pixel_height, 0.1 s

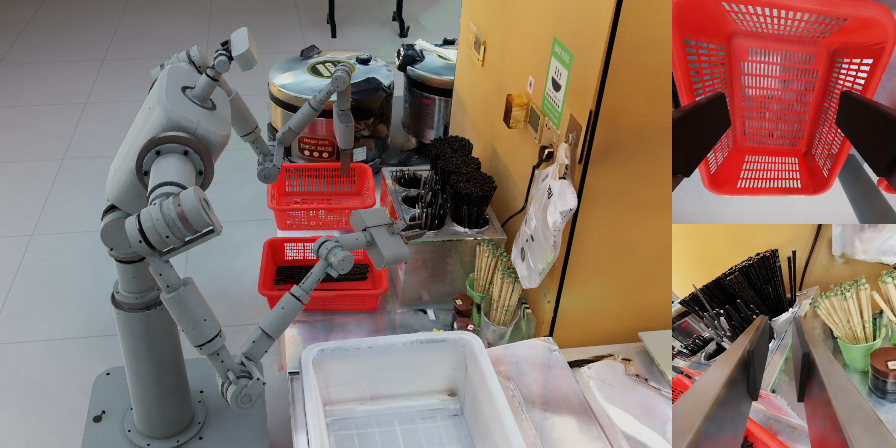R 209 1034 1485, 78 24 58, 44 44 -78, 18. L 22 1123 1985, 0 100 -1, 14 -1 -99, 88. Camera 1320, 0 56 83, 100 0 0

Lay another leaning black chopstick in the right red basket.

R424228296501500496499 L343163199500500500499
